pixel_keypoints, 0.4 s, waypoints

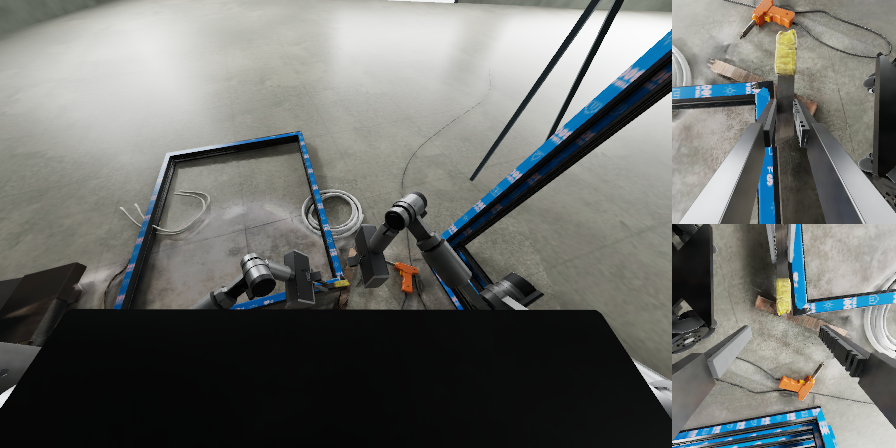R 67 164 707, -21 57 79, -13 -82 55, 69. L -41 219 755, 54 40 74, 18 81 -56, 17. Base. Camera 946, 0 -57 -82

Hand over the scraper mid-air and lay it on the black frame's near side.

R532549500524596496518554504 L430600597454610598454603584 B500500500
